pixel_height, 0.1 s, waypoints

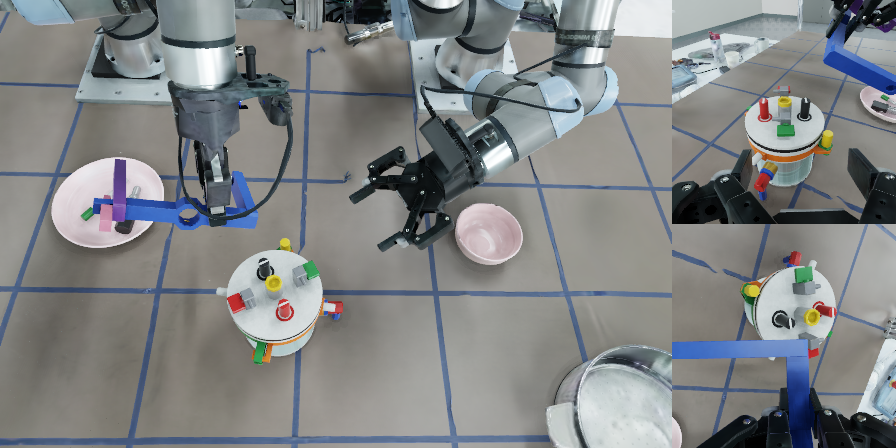R -125 540 326, -1 90 -43, 31 -40 -86, 19. L 75 596 347, -82 41 -40, -45 -2 89, 82. Camera 801, 5 86 50, 100 -5 0

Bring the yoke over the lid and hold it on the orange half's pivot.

R264186239470522482481 L365224205501500500499
